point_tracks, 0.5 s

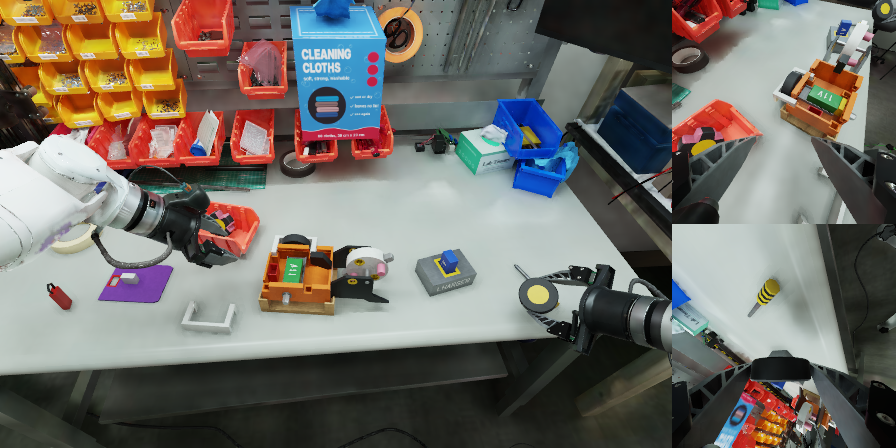R 370 130 669, -41 -3 91, -42 89 -16, 64. L -211 44 710, 56 35 75, 45 63 -63, 64. Camera 658, 0 -69 -73
0: (612.2, 312.2, 0.560)
1: (547.7, 274.6, 0.676)
2: (532.2, 317.3, 0.662)
10: (170.4, 224.8, 0.620)
11: (232.2, 261.9, 0.684)
12: (220.5, 232.7, 0.737)

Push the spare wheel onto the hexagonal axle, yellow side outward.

0: (582.3, 310.7, 0.554)
1: (514.3, 285.0, 0.664)
2: (510.6, 308.6, 0.659)
10: (172.7, 239.5, 0.627)
11: (233.6, 277.9, 0.682)
12: (228.3, 245.3, 0.737)
